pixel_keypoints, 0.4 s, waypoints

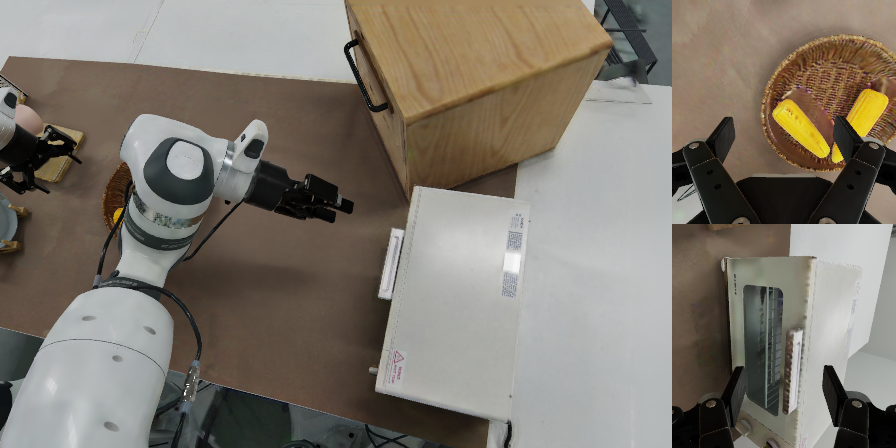R 6 -20 753, 87 30 40, 47 -22 -86, 61. L -592 -104 947, 16 35 92, 68 -72 15, 87. Camera 925, -18 -35 -92

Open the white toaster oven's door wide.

R450498565513531514521513513 L225417539278424540253486528
